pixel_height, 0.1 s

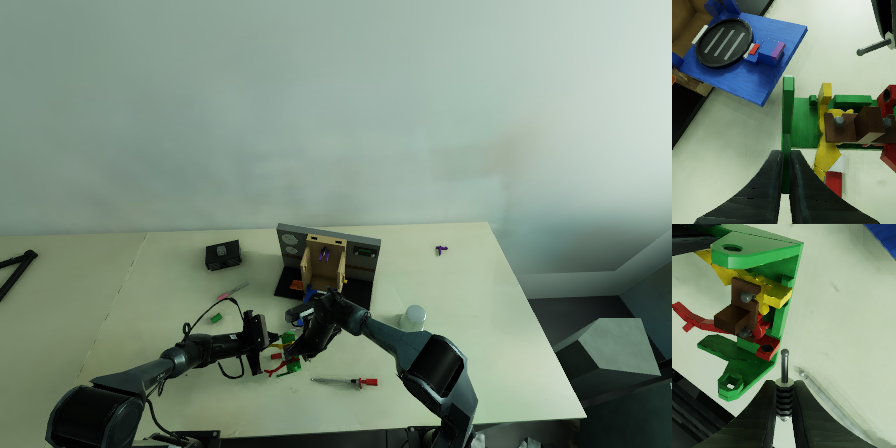R -67 832 260, -28 94 -18, 79 33 51, 10. L -170 847 308, 62 69 38, 27 26 -93, 6. Camera 936, 1 75 66, 100 -1 0

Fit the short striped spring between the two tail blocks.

R302354108492523504490 L273338088500500500494
